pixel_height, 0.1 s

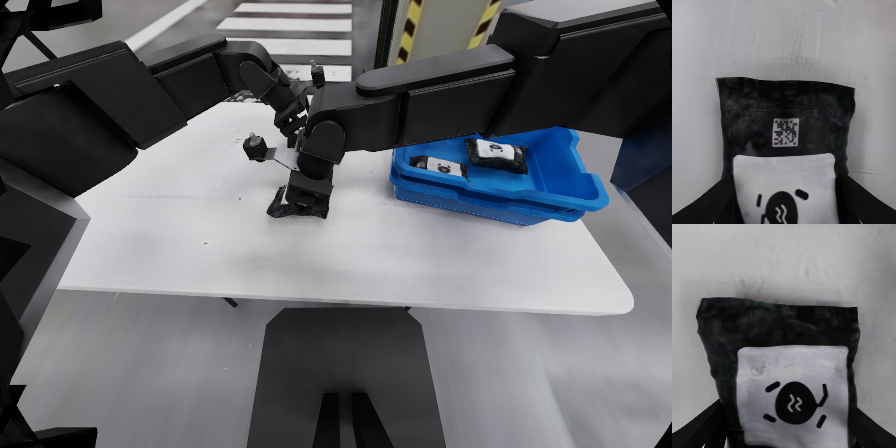R -68 303 234, -35 94 -1, 5 2 100, 63. L -64 303 442, 54 84 3, 7 -1 -100, 57. Base. Camera 331, 0 87 50, 100 0 0

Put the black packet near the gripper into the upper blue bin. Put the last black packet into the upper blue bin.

R301184073501501501459 L311119068500502498459 B500500500
